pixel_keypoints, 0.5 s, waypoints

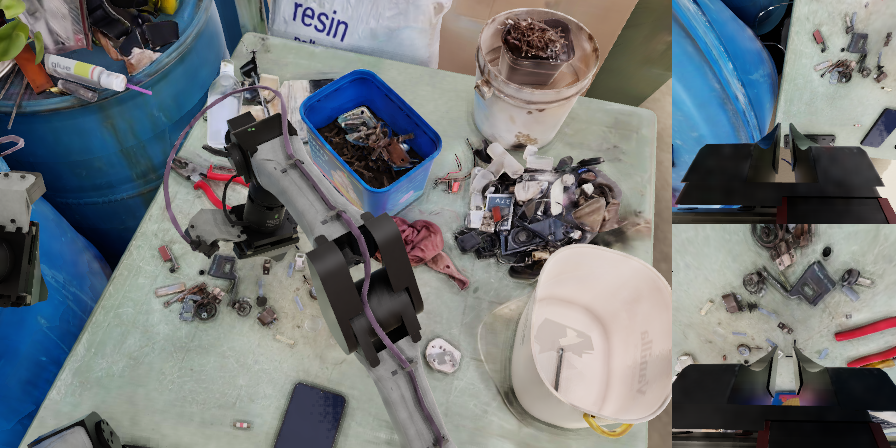R -103 43 862, -26 66 70, -51 -71 48, 22. L -389 85 680, 5 9 100, 99 9 -5, 13. Camera 815, 0 -49 -87

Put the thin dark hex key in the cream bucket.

R452454507441539513431512508 L138604500211600500191596500
